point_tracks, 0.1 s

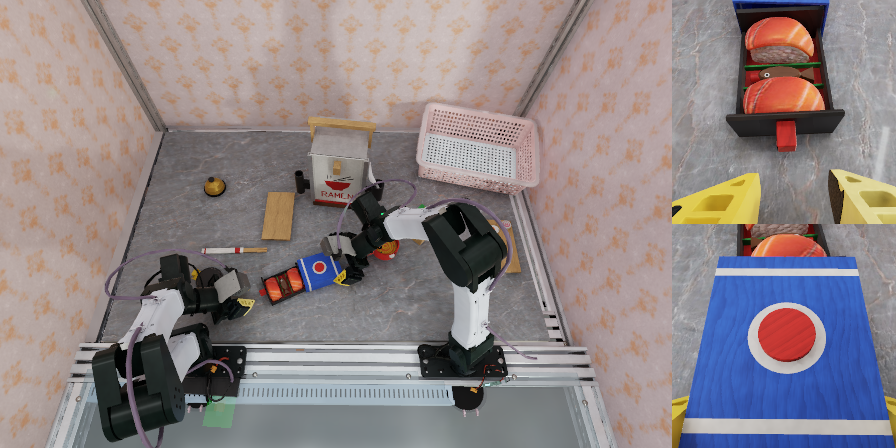R -8 110 992, -73 54 42, -33 -81 48, 78. L -220 179 929, 72 5 69, 40 78 -48, 34. Camera 939, 1 -50 -86
0: (367.3, 241.9, 0.941)
1: (339.1, 282.0, 0.968)
2: (326.9, 250.0, 1.015)
10: (200.3, 300.3, 0.846)
11: (250.5, 305.5, 0.916)
12: (244.2, 286.5, 0.942)

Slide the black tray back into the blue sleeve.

0: (367.3, 241.9, 0.941)
1: (338.5, 280.4, 0.971)
2: (327.5, 251.4, 1.013)
10: (208.7, 295.5, 0.860)
11: (256.9, 297.7, 0.936)
12: (249.2, 279.5, 0.958)
